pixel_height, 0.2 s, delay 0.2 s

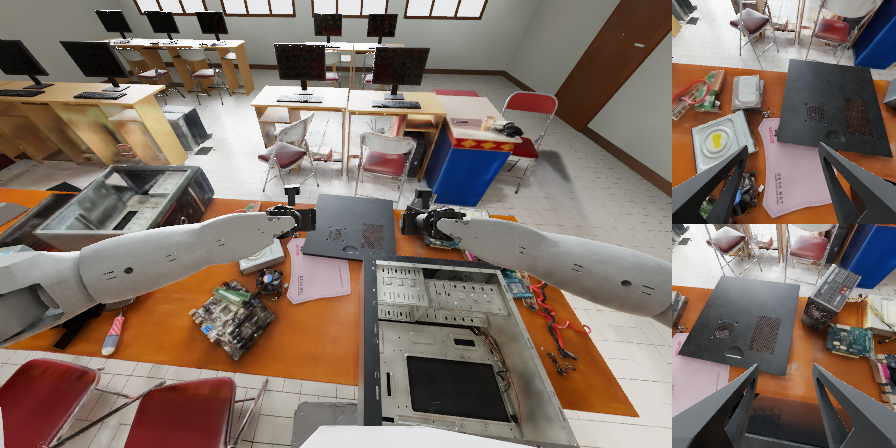R 253 542 472, -5 74 67, 100 4 3, 63. L -124 534 480, 2 72 69, 100 -2 0, 83. Base. Head 0 50. Camera 784, 0 76 65, 100 0 0

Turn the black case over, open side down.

R411223245502500498501 L300221251501501501501 B500500500
